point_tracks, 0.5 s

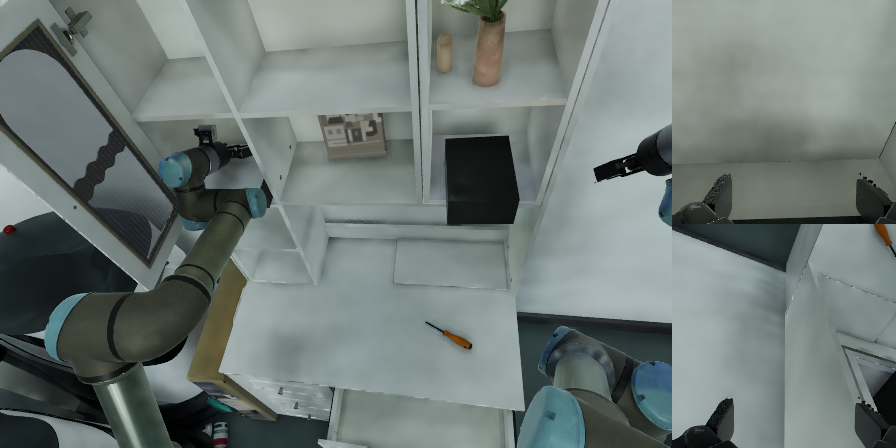R 575 -107 843, 8 12 99, -97 25 5, 87. L -289 -233 1248, 30 -36 88, 95 6 -30, 88. Camera 1388, -18 -58 -79
0: (659.8, 154.6, 0.724)
1: (645.8, 164.3, 0.840)
2: (592.8, 178.1, 0.845)
10: (217.7, 155.1, 1.142)
11: (255.7, 146.5, 1.232)
12: (224.1, 146.4, 1.264)

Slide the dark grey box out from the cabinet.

10: (215.6, 159.5, 1.133)
11: (253.7, 150.6, 1.223)
12: (221.7, 150.5, 1.254)
